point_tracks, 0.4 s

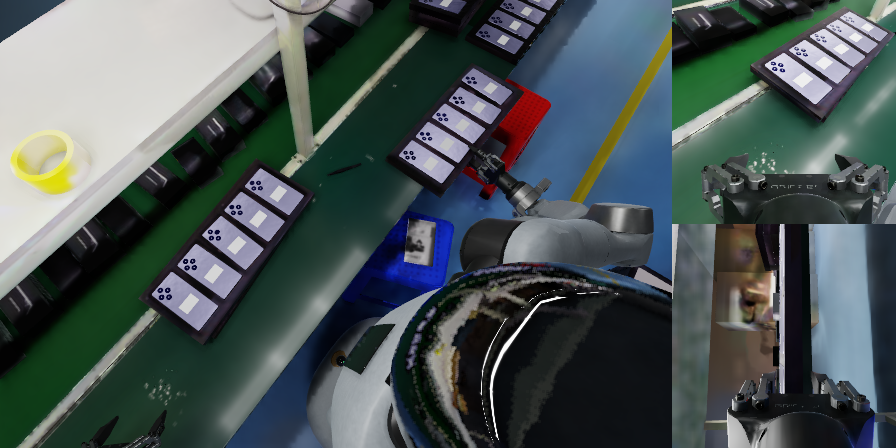R 420 -226 1137, -62 -70 35, 4 42 91, 43. L -394 383 733, 3 -33 94, 98 -16 -8, 102. Camera 971, 0 -39 -92
0: (499.4, 177.2, 1.094)
1: (472.6, 146.1, 1.108)
2: (466.7, 158.2, 1.165)
10: (104.5, 470.4, 0.620)
11: (170.2, 409.4, 0.728)
12: (113.8, 416.4, 0.738)

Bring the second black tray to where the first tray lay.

0: (494.2, 173.3, 1.104)
1: (468.1, 142.2, 1.115)
2: (462.1, 154.0, 1.173)
10: (104.7, 470.5, 0.620)
11: (170.3, 409.5, 0.728)
12: (113.9, 416.5, 0.738)
